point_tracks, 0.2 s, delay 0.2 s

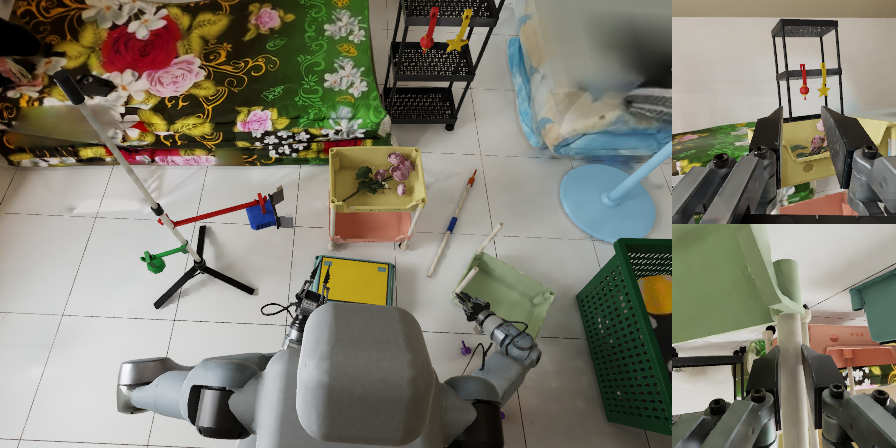R 431 244 1472, -41 -46 79, -89 39 -24, 15. L -32 112 1154, 33 -94 12, 95 32 -5, 25. Camera 1535, 2 -45 -89
0: (482.0, 315.1, 1.378)
1: (462.6, 291.4, 1.476)
2: (454.5, 295.6, 1.468)
10: (309.8, 306.6, 1.140)
11: (332.1, 267.4, 1.153)
12: (316.6, 262.1, 1.155)

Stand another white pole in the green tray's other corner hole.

0: (481.9, 314.7, 1.379)
1: (466.3, 289.1, 1.481)
2: (450.9, 297.0, 1.465)
10: (309.8, 306.6, 1.140)
11: (332.2, 267.5, 1.153)
12: (316.5, 262.0, 1.155)
